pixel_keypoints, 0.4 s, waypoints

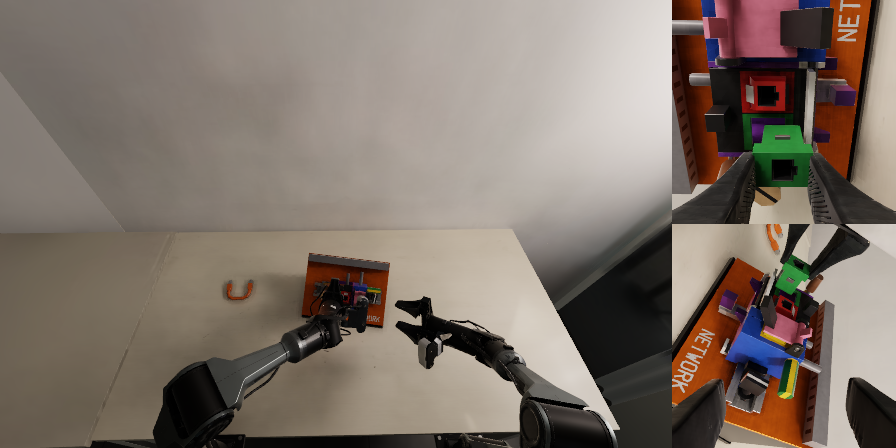R 173 246 790, -80 -17 58, -12 -90 -43, 70. L -7 226 832, 5 2 100, -12 99 -2, 31. Camera 926, 2 -67 -74

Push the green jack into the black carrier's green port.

R609662500564657502563615498 L494634498498620499499609497
